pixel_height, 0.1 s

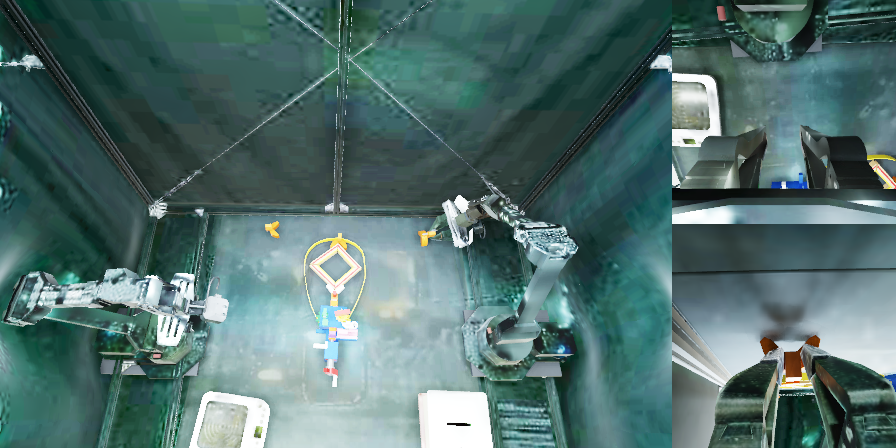R 335 1199 563, -60 79 -9, 15 0 -99, 10. L -314 953 230, 9 100 1, 8 -2 100, 26. Camera 1231, 2 90 44, 100 -2 0

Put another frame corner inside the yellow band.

R433234034500500500490 L191318277500500500499
